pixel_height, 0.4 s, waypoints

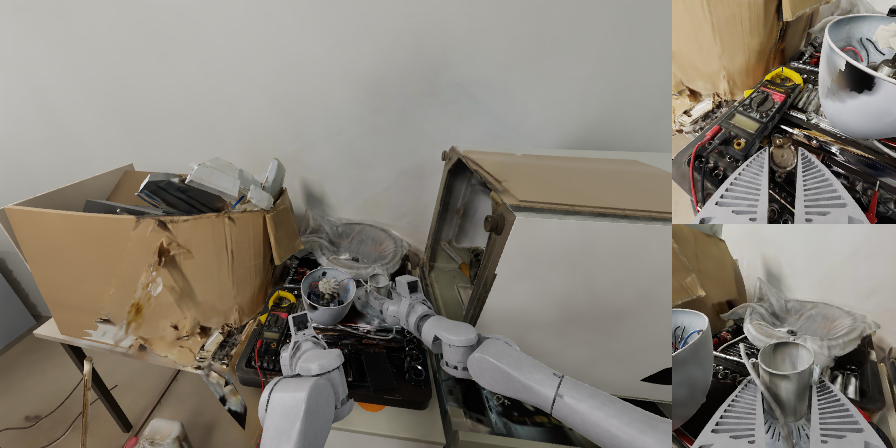R 134 581 643, -31 37 87, 94 0 34, 64. L -102 622 478, -26 67 69, 93 0 36, 34. Base. Camera 644, 0 47 88, 100 -1 0

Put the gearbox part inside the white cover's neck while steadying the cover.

R378291063500500500492 L301344030500500500492 B500500500
